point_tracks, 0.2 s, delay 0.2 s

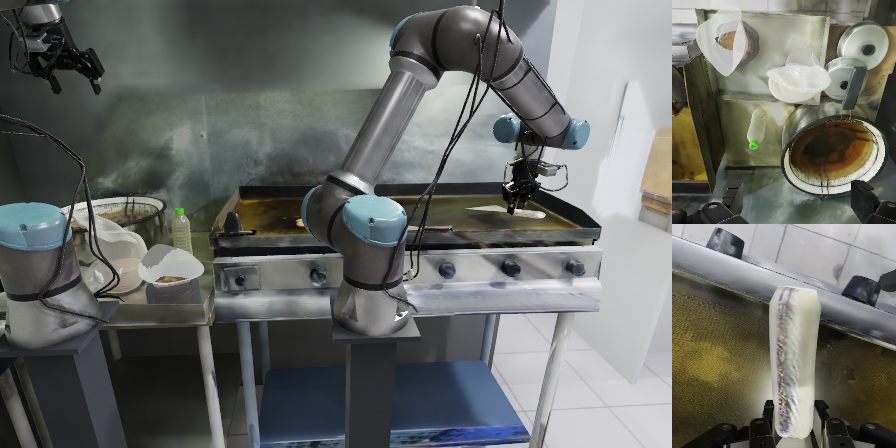R 565 -45 1246, -3 89 45, -92 15 -36, 33. L -627 -321 965, -5 66 75, -100 2 -8, 87. Camera 465, 0 -94 -35
0: (524.8, 173.5, 1.192)
1: (521.8, 208.5, 1.255)
2: (508.9, 210.8, 1.236)
10: (55.3, 43.2, 0.875)
11: (55.9, 92.4, 0.960)
12: (101.9, 92.8, 0.969)

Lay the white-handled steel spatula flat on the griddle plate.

0: (523.2, 174.3, 1.199)
1: (516.2, 209.6, 1.258)
2: (511.3, 210.4, 1.251)
